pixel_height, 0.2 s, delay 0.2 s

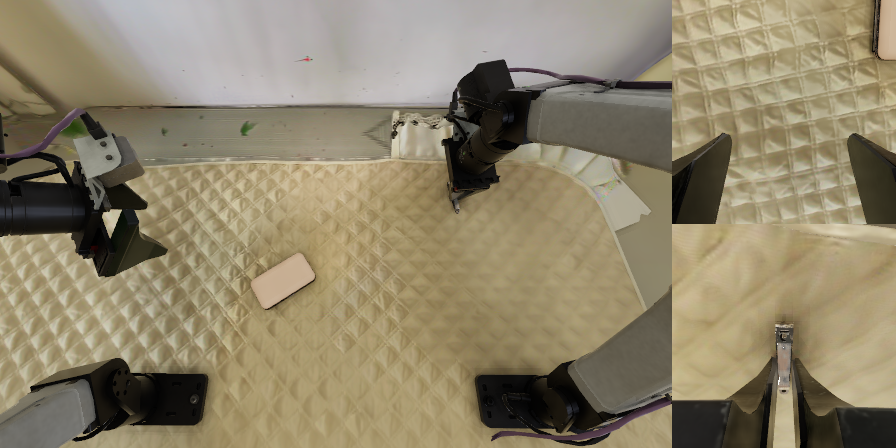R 227 532 301, -1 97 25, 100 -1 8, 10. L -281 401 179, 56 74 37, 55 1 -84, 84. Camera 547, -2 91 41, 100 2 0

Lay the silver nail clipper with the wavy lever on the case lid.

R466187080490461498490 L149225146500500500501
